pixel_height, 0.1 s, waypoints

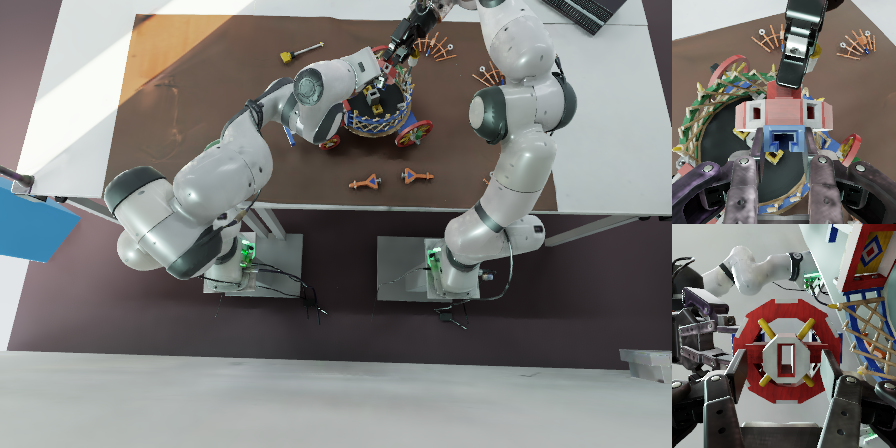R 150 840 699, -65 32 -69, 27 95 18, 60. L 107 814 645, 47 64 61, 85 -14 -51, 31. Camera 1142, 0 97 25, 100 0 0

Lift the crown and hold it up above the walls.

R387062300503502499499 L375072328500500500469
